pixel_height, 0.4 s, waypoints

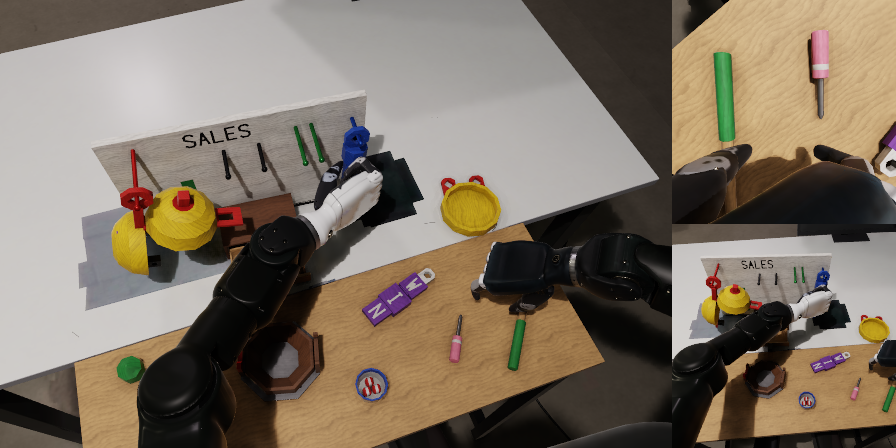R 250 809 326, -11 97 -22, -94 -4 33, 47, tips -31 77 171, -33 142 178, -32 98 117, -52 101 114, -69 103 109. L 25 717 528, -1 17 99, 100 9 0, 27, tips -7 88 173, -7 136 185, 6 98 122, 25 101 123, 44 103 122. Camera 862, 0 87 50, 100 0 0

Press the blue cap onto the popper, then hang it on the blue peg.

R494302054500500500497t500500500 L352164145501500500531t500491501i500508501
